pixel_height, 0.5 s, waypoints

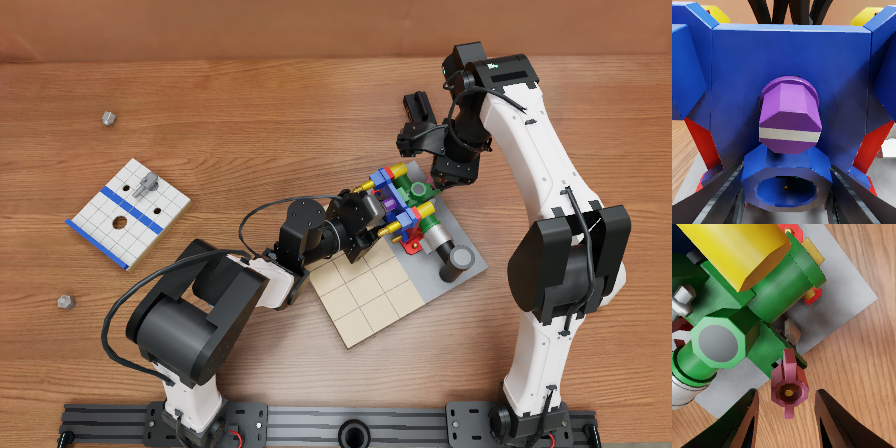R 184 745 373, -11 99 -6, 22 8 97, 35. L 83 789 318, 84 27 46, 48 0 -88, 44. Camera 888, 0 93 36, 100 0 0

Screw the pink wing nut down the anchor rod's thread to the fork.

R440180131500503500501 L383216098500500500456
